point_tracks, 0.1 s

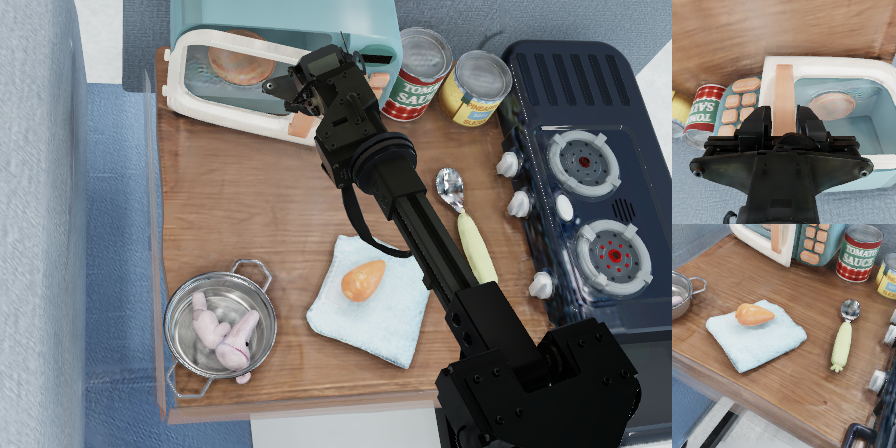R -22 -113 763, -15 -9 99, -97 -18 -16, 21. Camera 740, 23 -43 -87
0: (330.3, 94.2, 0.645)
1: (333.9, 107.2, 0.767)
2: (290.6, 97.9, 0.760)

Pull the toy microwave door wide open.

0: (293.0, 118.8, 0.625)
1: (303.8, 136.2, 0.745)
2: (283.3, 127.7, 0.744)
